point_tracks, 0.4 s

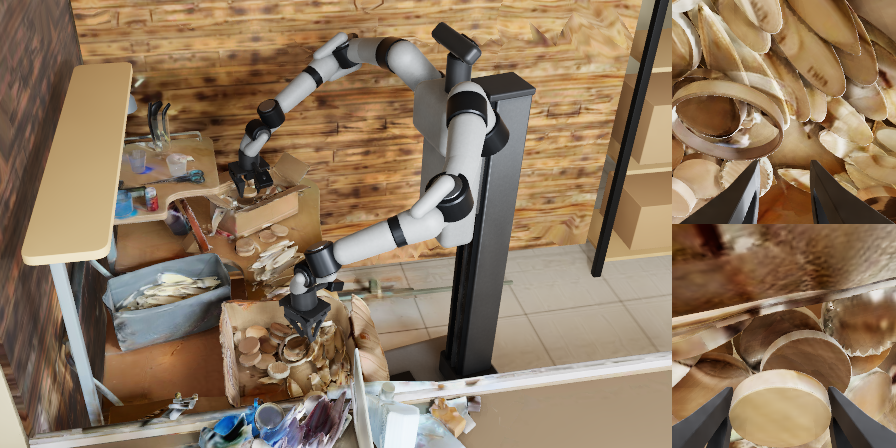R -248 -92 2187, -6 81 59, -85 27 -46, 48. L -63 247 1714, 6 85 53, 74 32 -59, 27. Camera 1267, 0 -83 -56
0: (248.8, 155.4, 2.117)
1: (259.7, 188.6, 2.203)
2: (238.2, 194.6, 2.172)
10: (303.4, 291.7, 1.651)
11: (315.4, 338.9, 1.700)
12: (300.3, 330.5, 1.728)

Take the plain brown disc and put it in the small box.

0: (248.9, 155.9, 2.116)
1: (262.0, 188.6, 2.206)
2: (235.7, 195.9, 2.167)
10: (302.3, 294.4, 1.656)
11: (314.7, 341.7, 1.704)
12: (299.8, 333.6, 1.732)
